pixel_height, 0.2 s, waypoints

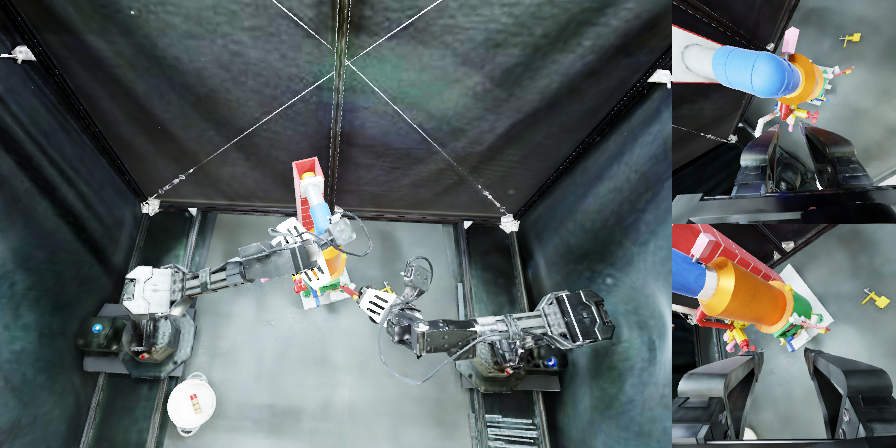R 112 914 272, -31 74 60, 80 54 -25, 35. L -39 875 363, 5 90 44, 53 35 -77, 26. Camera 1226, 4 90 44, 100 -4 0

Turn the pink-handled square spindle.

R378286343468508514499 L303250353500498501501
